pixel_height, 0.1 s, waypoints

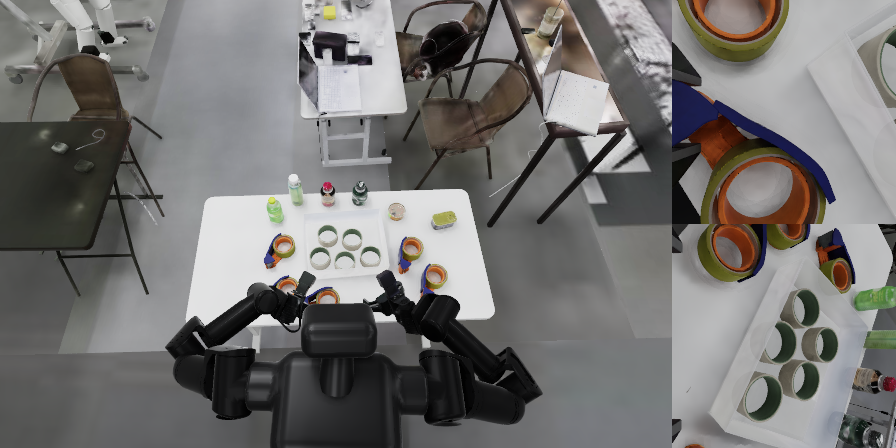R 118 1276 447, -39 71 59, 84 0 55, 107. L -145 1413 435, 14 95 29, 89 1 -46, 44. Camera 1474, -2 87 49, 100 2 0

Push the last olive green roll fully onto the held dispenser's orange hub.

R377291198500500500499 L304309048500500500456
